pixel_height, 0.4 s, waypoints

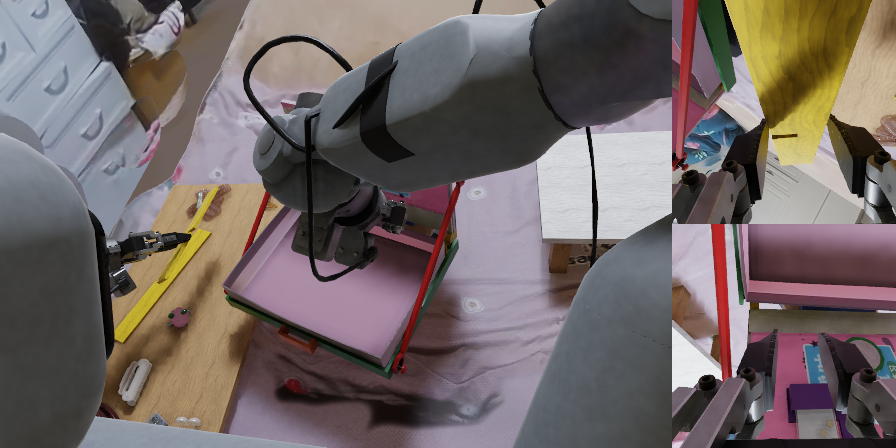R -48 572 496, 15 86 49, -91 -8 41, 29. L -448 670 615, 61 56 56, -77 58 26, 37. Camera 860, -16 74 66, 98 22 0

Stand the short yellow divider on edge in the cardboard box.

R279255307491490513499 L218263236491507449463
